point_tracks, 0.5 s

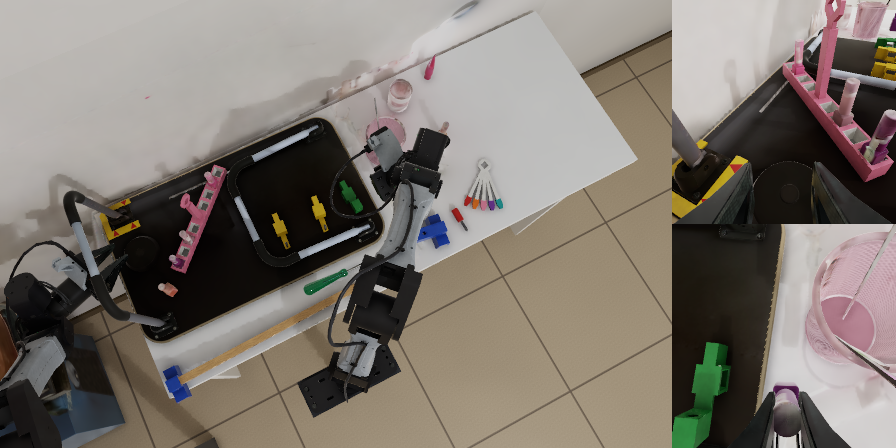R 97 -115 1217, -33 -22 92, 82 -54 17, 14. L -460 63 1173, 59 -67 45, 79 59 -16, 36. Camera 1249, 0 -26 -97
0: (405.7, 178.7, 1.106)
1: (374.7, 174.8, 1.214)
2: (387.5, 166.6, 1.220)
10: (68.9, 296.1, 1.119)
11: (125.2, 262.5, 1.169)
12: (105.7, 246.3, 1.178)

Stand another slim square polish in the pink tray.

0: (374.7, 172.9, 1.093)
1: (345.7, 169.7, 1.199)
2: (352.4, 163.6, 1.203)
10: (68.9, 296.1, 1.119)
11: (125.2, 262.6, 1.169)
12: (105.6, 246.3, 1.178)
